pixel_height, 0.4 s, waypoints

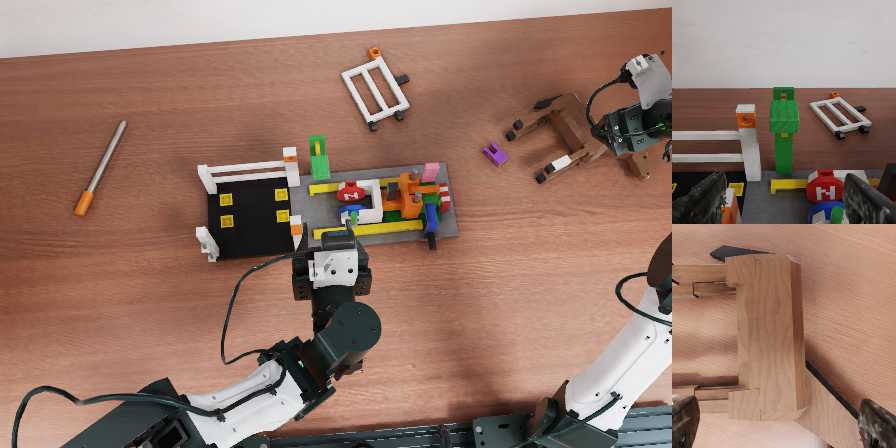R 474 800 462, -19 87 45, 91 -2 42, 75. L -3 727 247, -9 14 99, 100 1 9, 52. Camera 910, 1 94 33, 100 -1 0

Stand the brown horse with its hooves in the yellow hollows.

R612122102501497504501 L327230184500500500499
